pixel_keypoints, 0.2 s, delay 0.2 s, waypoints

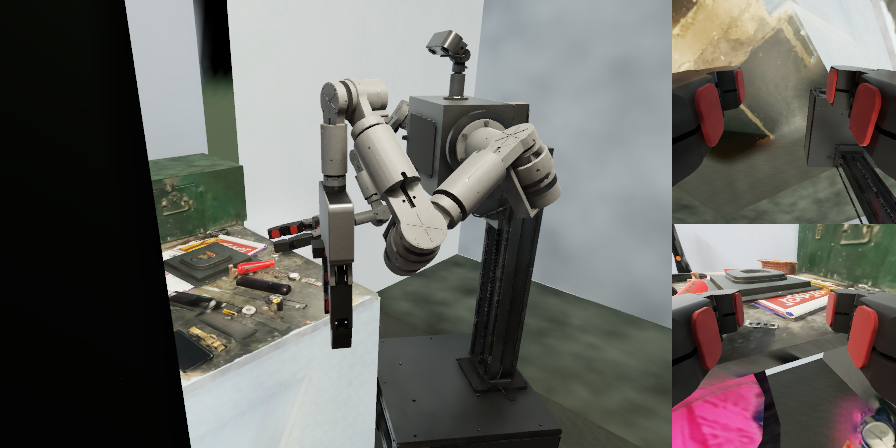R -231 60 1653, -95 23 -23, -30 -34 89, 106. L 1 206 913, 1 94 35, -8 -35 93, 106. Camera 656, 0 -94 -34

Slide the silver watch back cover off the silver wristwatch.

R471512499443534499438516499 L500570500498623500503674500
